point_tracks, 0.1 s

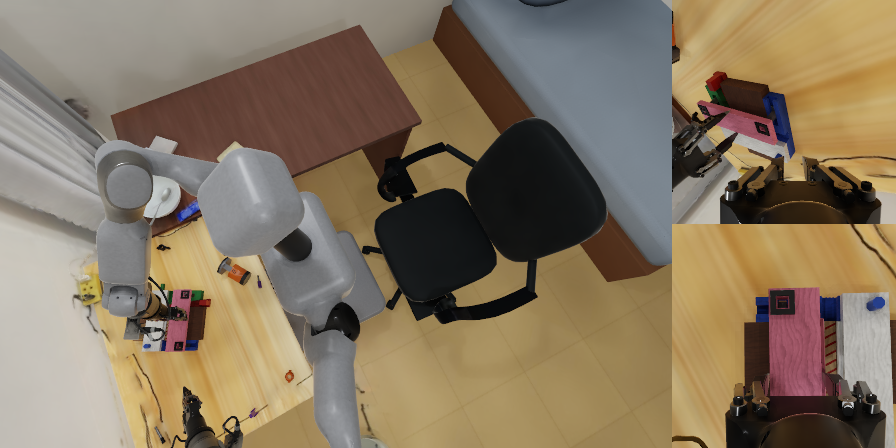R -530 318 1090, 1 44 90, -100 2 0, 59. L -441 491 951, -57 -25 78, -14 97 20, 20. Camera 1188, 0 -31 -95
0: (159.7, 312.2, 0.983)
1: (189.2, 319.0, 1.090)
2: (165.6, 319.4, 1.090)
10: (194.4, 422.1, 0.858)
11: (184.4, 398.3, 0.955)
12: (185.1, 386.4, 0.947)

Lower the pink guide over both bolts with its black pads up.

0: (161.6, 312.0, 0.992)
1: (184.5, 318.8, 1.100)
2: (173.4, 319.1, 1.100)
10: (194.4, 422.1, 0.858)
11: (184.4, 398.2, 0.955)
12: (185.1, 386.4, 0.947)
